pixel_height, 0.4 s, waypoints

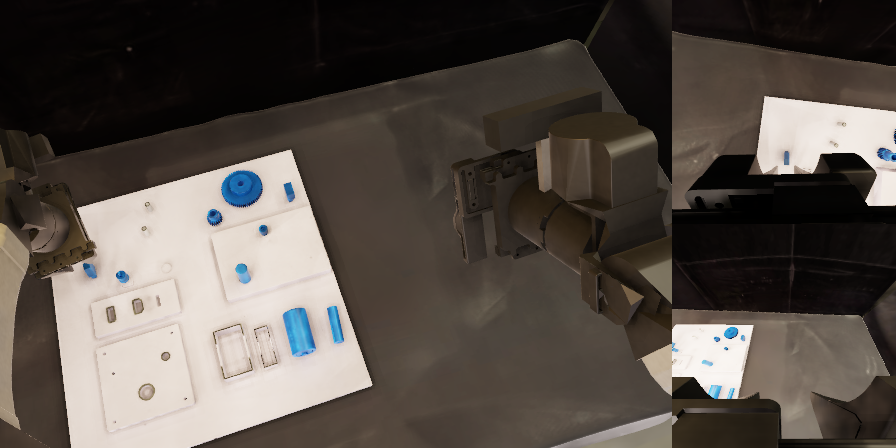R 167 543 271, -25 66 71, 95 0 33, 74. L -347 707 282, -18 92 36, 90 1 44, 24. Camera 766, 0 90 43, 100 0 0

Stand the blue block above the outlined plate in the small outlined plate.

R492216223500500500500 L086267034501506501499
